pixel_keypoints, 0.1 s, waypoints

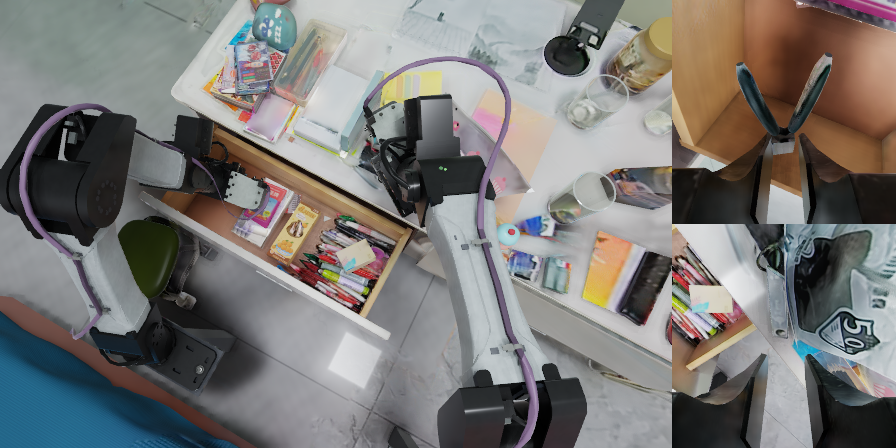R 124 -52 712, -7 -16 98, 86 -51 -2, 30. L -262 -105 933, 16 -5 98, -28 95 10, 21. Camera 1028, 0 -25 -97

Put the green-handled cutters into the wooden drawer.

R591450533558450525579427527 L358435557385444548387430549
